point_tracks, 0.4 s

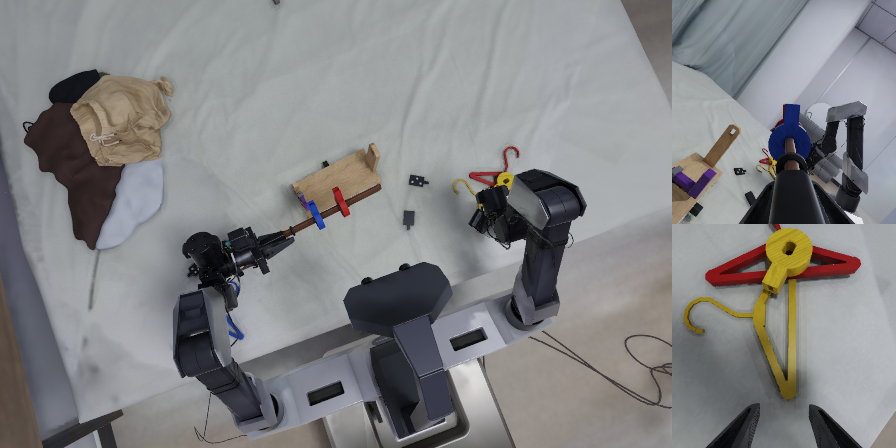R 411 7 1248, 8 -1 100, 87 48 -7, 36. L -109 30 1009, 91 -40 14, 37 58 -73, 20. Camera 1302, 0 -15 -99
0: (497.0, 227.1, 1.128)
1: (476.0, 221.6, 1.250)
2: (494.2, 231.5, 1.246)
10: (236.6, 259.7, 0.993)
11: (289.6, 243.0, 0.995)
12: (284.5, 232.4, 1.024)

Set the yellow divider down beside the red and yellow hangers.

0: (496.1, 227.7, 1.154)
1: (474.4, 222.9, 1.275)
2: (493.1, 230.2, 1.273)
10: (236.6, 259.7, 0.993)
11: (288.3, 240.3, 1.002)
12: (285.8, 235.0, 1.017)
